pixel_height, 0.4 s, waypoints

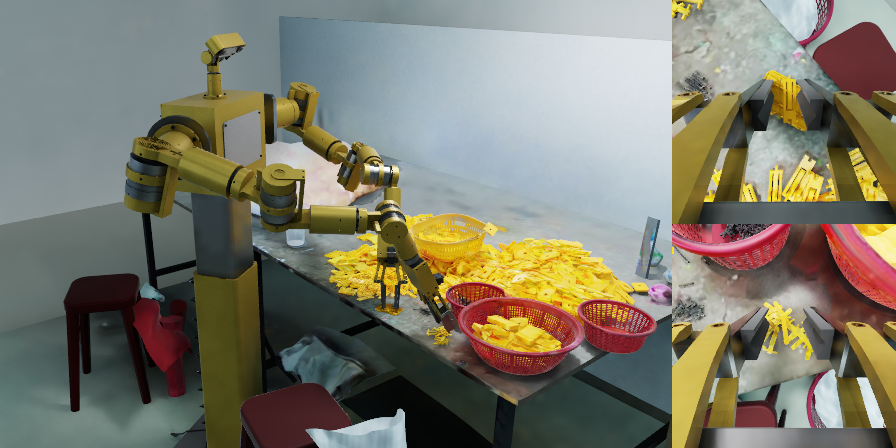R 286 830 1516, 43 88 18, 37 1 -93, 37. L 155 850 1662, -3 89 -45, -100 0 6, 25. Camera 873, 0 34 94, 100 0 0

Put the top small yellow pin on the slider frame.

R444322043500500500499 L389304023500500500501
